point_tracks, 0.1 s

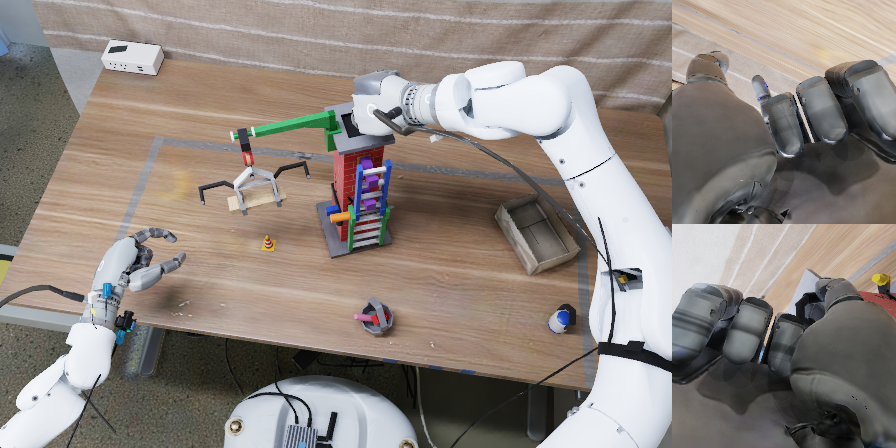R 79 -191 932, 16 -38 91, 98 17 -10, 8, tips -44 -153 230, -43 -167 229, -20 -143 134, 1 -143 131, 21 -149 124. L -309 48 1078, 66 -7 75, -54 -74 40, 30, tips -66 145 219, -65 184 219, -32 149 122, -11 151 120, 9 156 112. Camera 1116, 0 -48 -88
0: (376.3, 126.0, 0.823)
1: (375.0, 108.9, 0.934)
2: (391.6, 111.4, 0.931)
3: (-0.044, -0.153, 0.230)
4: (-0.043, -0.167, 0.229)
5: (-0.020, -0.143, 0.134)
6: (0.001, -0.143, 0.131)
7: (0.021, -0.149, 0.124)
10: (118.1, 255.6, 0.989)
11: (171.6, 238.9, 1.089)
12: (182.5, 258.3, 1.068)
13: (-0.066, 0.145, 0.219)
14: (-0.065, 0.184, 0.219)
15: (-0.032, 0.149, 0.122)
16: (-0.011, 0.151, 0.120)
17: (0.009, 0.156, 0.112)

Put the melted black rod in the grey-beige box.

0: (376.3, 126.0, 0.823)
1: (377.4, 109.2, 0.933)
2: (389.2, 111.0, 0.931)
5: (-0.020, -0.142, 0.135)
10: (118.1, 255.5, 0.989)
11: (171.4, 238.5, 1.089)
12: (182.7, 258.7, 1.068)
14: (-0.065, 0.183, 0.219)
